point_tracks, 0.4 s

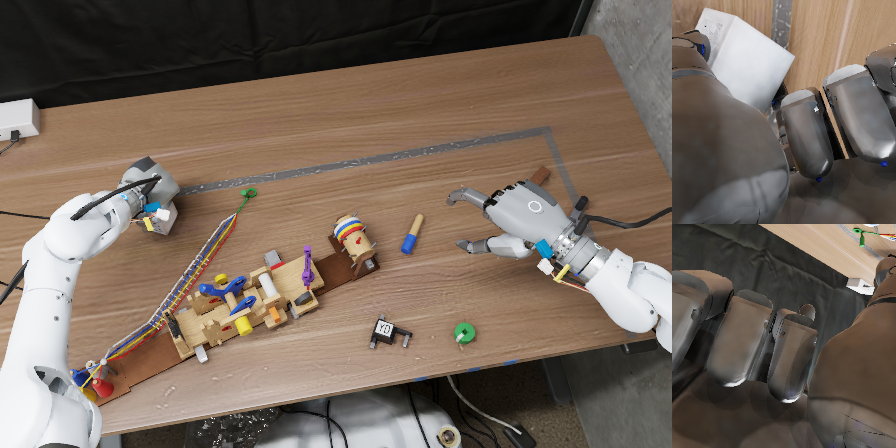R 203 -3 1026, -52 7 85, 24 97 6, 57, tips -69 -129 234, -66 -198 235, -30 -145 134, -9 -147 131, 10 -153 122. L -359 -26 1232, -47 26 84, 31 -84 44, 51, tips -66 138 225, -66 202 227, -30 153 127, -9 155 123, 10 161 115. Camera 1131, 0 -47 -88
0: (517.6, 216.0, 0.924)
1: (455.6, 199.1, 1.024)
2: (466.1, 244.8, 1.029)
3: (-0.069, -0.129, 0.234)
4: (-0.066, -0.198, 0.235)
5: (-0.030, -0.145, 0.134)
6: (-0.009, -0.147, 0.131)
7: (0.010, -0.153, 0.122)
10: (167.3, 191.9, 1.131)
11: (159.9, 195.7, 1.247)
12: (144.0, 226.1, 1.216)
13: (-0.066, 0.138, 0.225)
14: (-0.066, 0.202, 0.227)
15: (-0.030, 0.153, 0.127)
16: (-0.009, 0.155, 0.123)
17: (0.010, 0.161, 0.115)

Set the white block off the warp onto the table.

0: (517.6, 216.1, 0.924)
1: (455.4, 198.2, 1.024)
2: (466.3, 245.7, 1.029)
4: (-0.065, -0.198, 0.235)
6: (-0.009, -0.147, 0.130)
10: (167.2, 194.6, 1.139)
11: (154.8, 207.7, 1.245)
12: (149.3, 218.2, 1.234)
